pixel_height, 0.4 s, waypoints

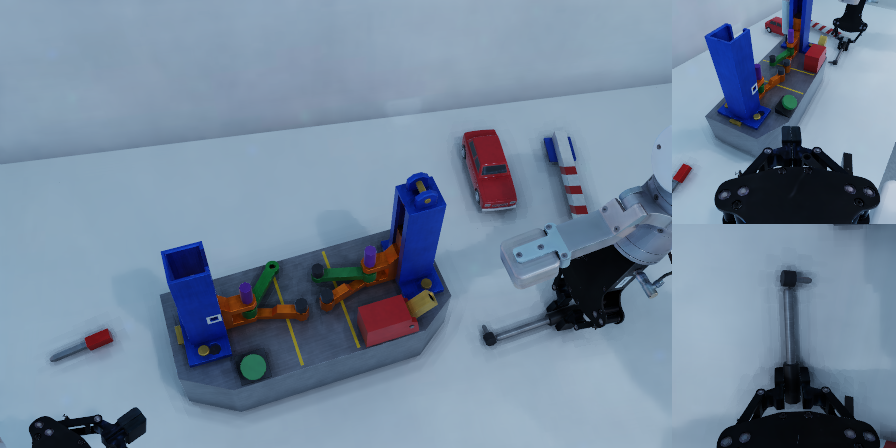R 248 718 352, -26 96 -9, -32 0 95, 14. L -162 574 183, 67 27 69, 71 -1 -70, 0. Camera 731, 0 84 55, 100 0 0

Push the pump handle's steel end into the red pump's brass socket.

R566310022501500500486 L132426157500500500500
